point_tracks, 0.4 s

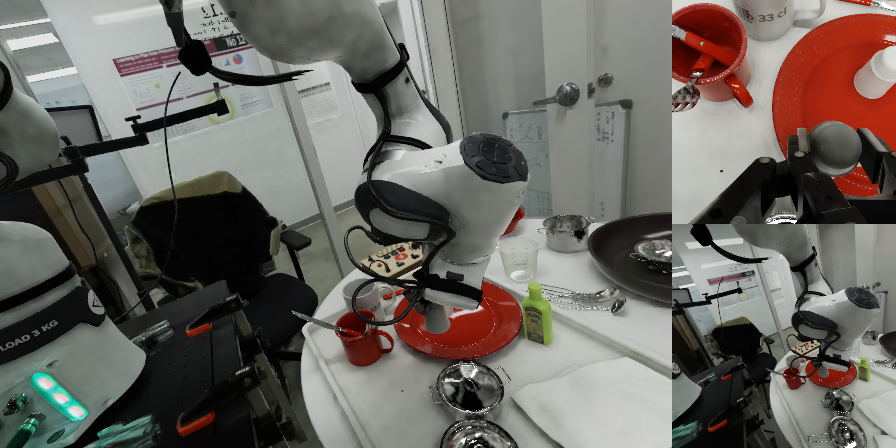R 172 141 591, 4 61 79, 87 -41 27, 39. Camera 507, -28 -90 -34
0: (446.7, 268.8, 0.497)
1: (418.5, 310.6, 0.583)
2: (444.8, 295.1, 0.599)

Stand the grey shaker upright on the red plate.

0: (457.0, 268.1, 0.547)
1: (436.3, 301.9, 0.638)
2: (444.5, 297.3, 0.644)
